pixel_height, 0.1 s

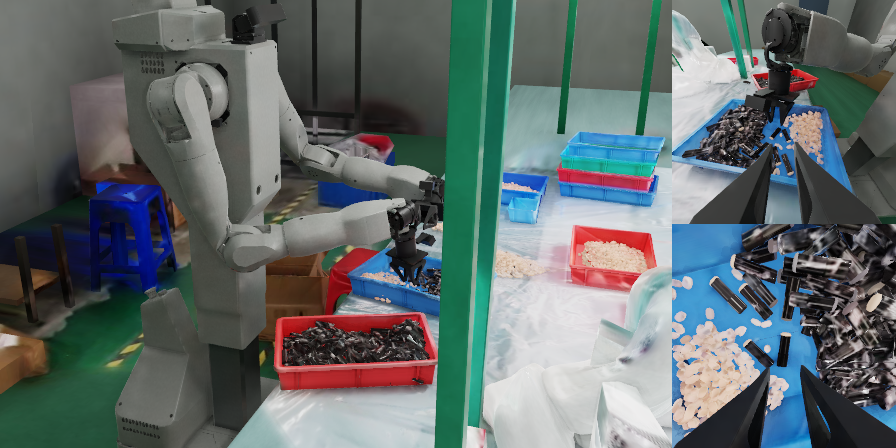R 210 833 1821, 15 98 15, 69 0 -72, 34. L 252 727 1981, -37 23 -90, -93 0 38, 25. Camera 882, 0 34 94, 100 0 0

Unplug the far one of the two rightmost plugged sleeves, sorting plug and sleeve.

R411282039500500500490 L420225157500501500501
